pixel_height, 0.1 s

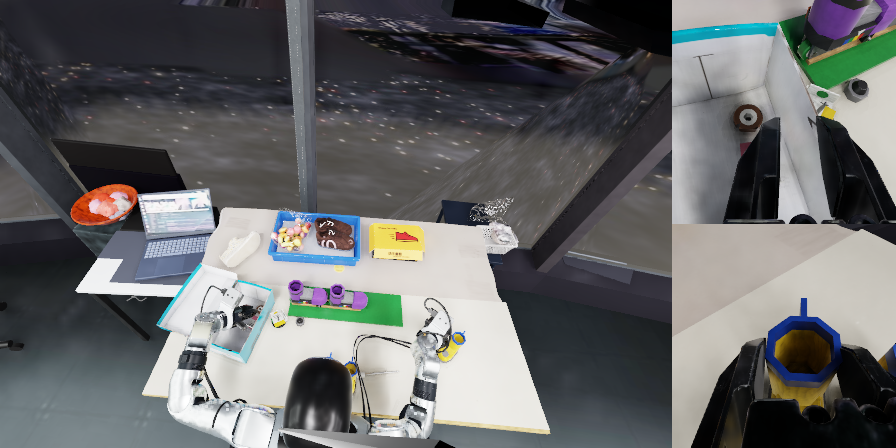R 386 933 420, 62 43 65, 72 1 -69, 41. L -239 902 442, 56 60 58, 80 -18 -58, 20. Camera 1019, 3 74 67, 100 -3 0

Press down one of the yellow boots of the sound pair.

R442323086500500500459 L272312134505525495498
